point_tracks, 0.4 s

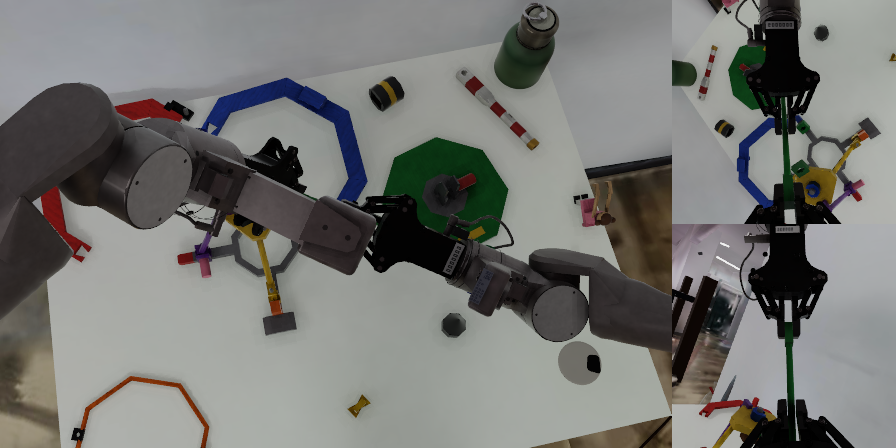R 11 -13 756, -91 -39 -13, 40 -91 -9, 8. L -43 -30 691, 38 8 92, -40 91 9, 9. Camera 960, 0 -31 -95
0: (442.6, 254.6, 0.772)
1: (340.6, 224.2, 0.758)
2: (350.9, 201.0, 0.755)
10: (230.9, 177.2, 0.580)
11: (287.3, 206.9, 0.692)
12: (298.5, 181.0, 0.690)

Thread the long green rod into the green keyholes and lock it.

0: (442.6, 254.8, 0.772)
1: (338.0, 230.1, 0.758)
2: (353.3, 195.7, 0.754)
10: (230.3, 177.3, 0.582)
11: (288.2, 203.2, 0.693)
12: (296.0, 185.0, 0.692)
